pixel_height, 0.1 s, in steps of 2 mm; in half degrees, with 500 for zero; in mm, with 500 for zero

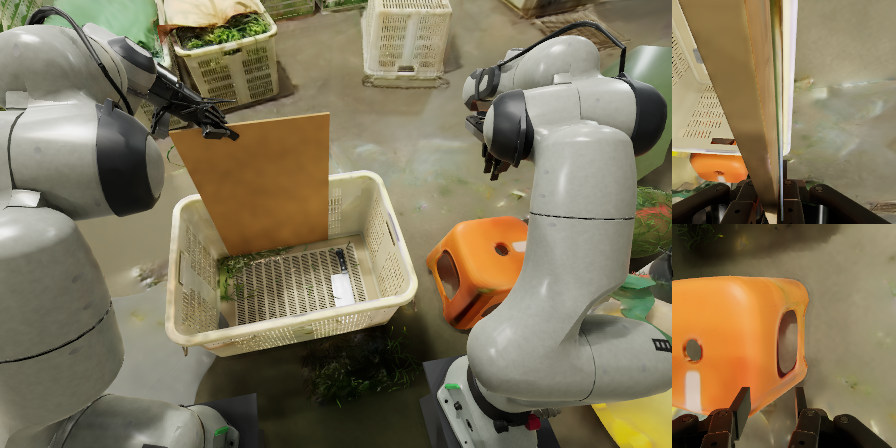R 485 810 713, 4 95 -31, -14 31 94, 40. L -272 628 690, 62 77 11, -22 4 97, 10. Camera 1205, 0 84 54, 100 0 0

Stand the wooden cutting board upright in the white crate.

R491173197500500500499 L234134285496504497490
